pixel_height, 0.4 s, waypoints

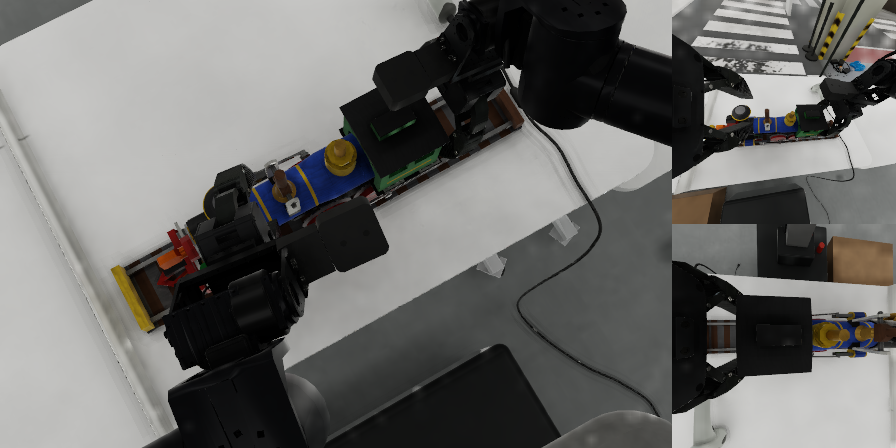R 115 1006 346, -20 98 -10, -48 0 88, 75. L -83 827 197, -3 84 54, 39 51 -77, 50. Camera 1101, 0 98 21, 100 0 0

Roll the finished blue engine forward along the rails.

R416130096499500500501 L255205274500500500499
